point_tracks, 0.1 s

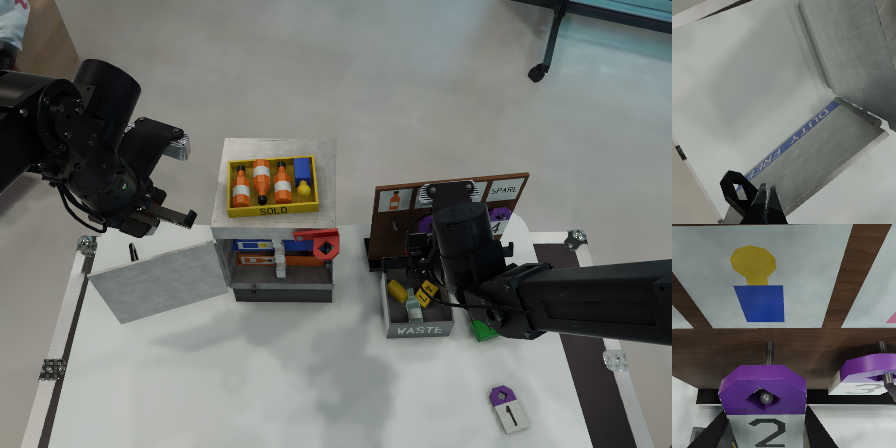R 136 25 796, -12 -25 96, 99 -8 10, 34. L -229 4 680, 7 38 92, 93 30 -20, 0. Camera 780, 1 -58 -82
0: (459.5, 269.4, 0.680)
1: (413.2, 243.3, 0.793)
2: (450.1, 240.1, 0.798)
10: (102.6, 182.7, 0.569)
11: (154.8, 229.8, 0.678)
12: (140.5, 224.8, 0.682)

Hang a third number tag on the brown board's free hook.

0: (457.2, 265.7, 0.687)
1: (423.5, 237.0, 0.800)
2: (437.5, 235.8, 0.802)
